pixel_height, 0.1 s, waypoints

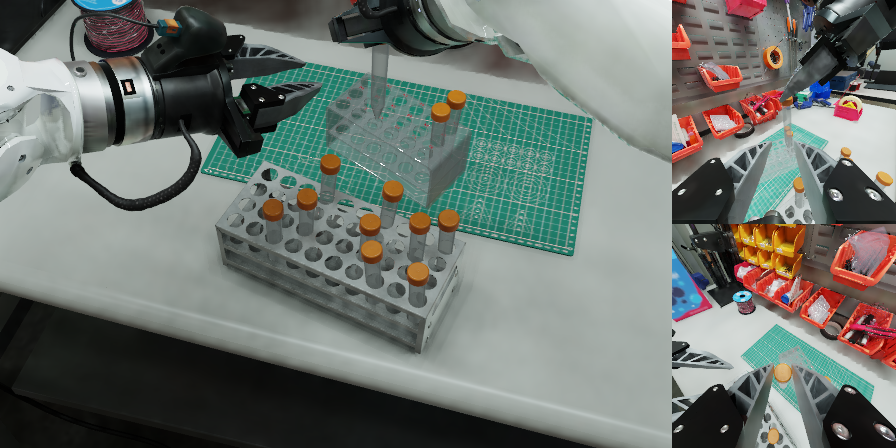R 42 496 591, -28 69 66, 92 1 39, 20. L -34 533 562, 83 30 46, 47 6 -88, 26. Camera 765, 0 80 60, 100 0 0

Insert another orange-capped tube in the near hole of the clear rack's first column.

R394028269500510500494 L282107218500500501501
